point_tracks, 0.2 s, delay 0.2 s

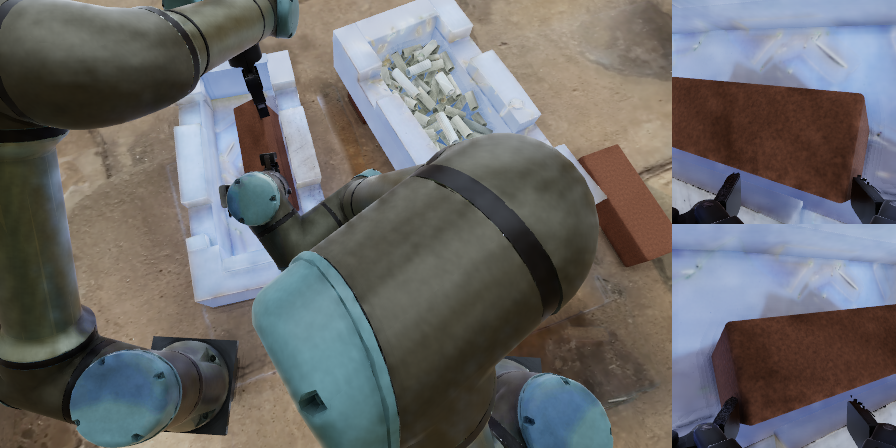R -132 -86 854, -5 -17 98, -12 -98 -18, 80. L -178 -281 925, 17 70 70, -28 -64 71, 81. Camera 925, -2 -31 -95
0: (270.4, 190.4, 0.736)
1: (280.1, 207.8, 0.863)
2: (273.7, 163.1, 0.845)
10: (245.7, 58.5, 0.842)
11: (259.5, 99.5, 0.961)
12: (265.3, 117.3, 0.890)

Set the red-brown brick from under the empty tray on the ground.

0: (275.0, 189.1, 0.739)
1: (283.9, 206.2, 0.866)
2: (277.8, 161.7, 0.848)
10: (250.3, 59.4, 0.846)
11: (263.6, 100.4, 0.965)
12: (269.5, 117.9, 0.893)
